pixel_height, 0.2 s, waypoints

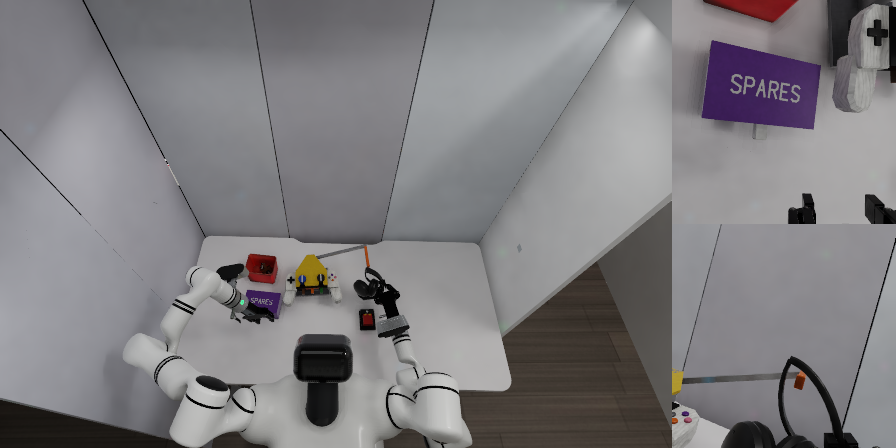R 182 1171 563, -21 6 98, 94 -27 22, 7. L -224 1184 434, 38 93 0, 93 -38 1, 47. Camera 1337, 1 82 57, 100 -1 0

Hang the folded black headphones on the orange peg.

R381277168501501503493 L264319153500500500499
